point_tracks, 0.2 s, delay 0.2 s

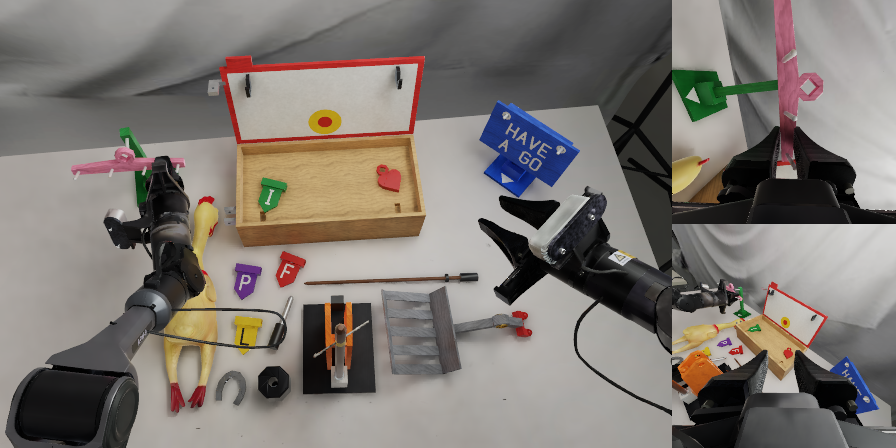R 196 -9 626, -60 -45 66, 69 -70 15, 31. L -282 -91 848, -26 -80 54, 11 -58 -81, 17. Camera 899, 0 -43 -90
0: (591.2, 266.9, 0.547)
1: (485.2, 231.2, 0.622)
2: (512.7, 201.3, 0.629)
10: (169.7, 227.5, 0.783)
11: (161.3, 160.8, 0.833)
12: (165.0, 175.7, 0.862)

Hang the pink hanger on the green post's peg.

0: (591.3, 266.7, 0.547)
1: (484.9, 231.6, 0.622)
2: (513.0, 201.0, 0.629)
10: (181.2, 234.0, 0.806)
11: (164.1, 170.5, 0.852)
12: (167.0, 177.6, 0.869)
